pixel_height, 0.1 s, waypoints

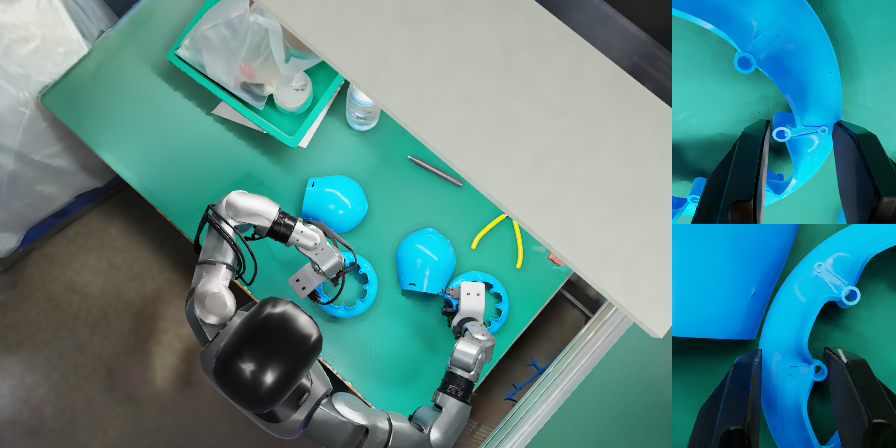R 259 1146 -5, -6 87 48, 99 11 -8, 27. L -13 1141 77, 2 100 3, -62 -1 78, 27. Camera 1171, 0 99 14, 100 0 0

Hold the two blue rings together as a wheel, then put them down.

R460302018500503494473 L330264021499500500473
